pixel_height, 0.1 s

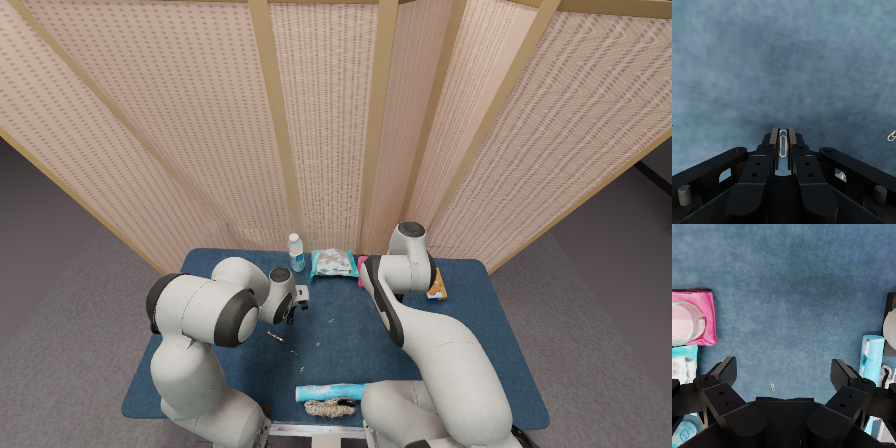R 204 847 457, 1 100 1, 2 1 -100, 85. L -174 1126 484, 0 100 -1, 20 -1 -98, 7. Camera 1171, 1 74 67, 100 -2 0

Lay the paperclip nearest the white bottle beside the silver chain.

L286319055501471500493
